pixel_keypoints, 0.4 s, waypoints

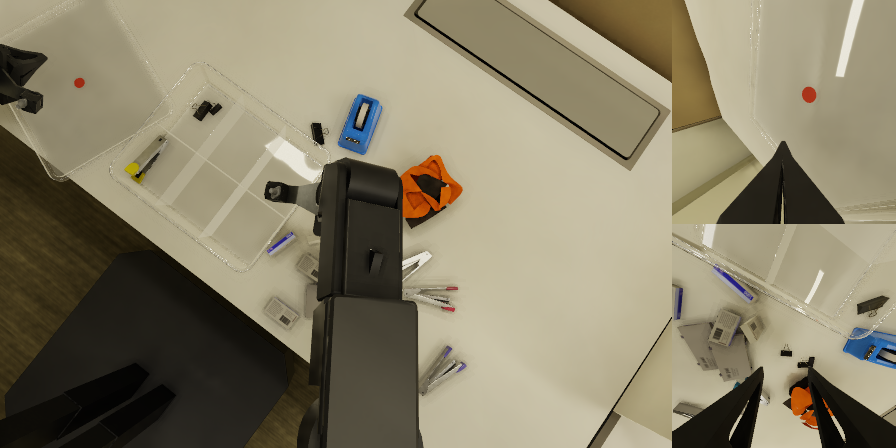R 5 -22 745, -3 9 100, 15 -98 9, 49. L -516 -288 820, 42 -47 78, -43 65 63, 0. Camera 832, 0 -12 -99

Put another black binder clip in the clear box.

R527469537517519530527453532 L140276500205260500205245500
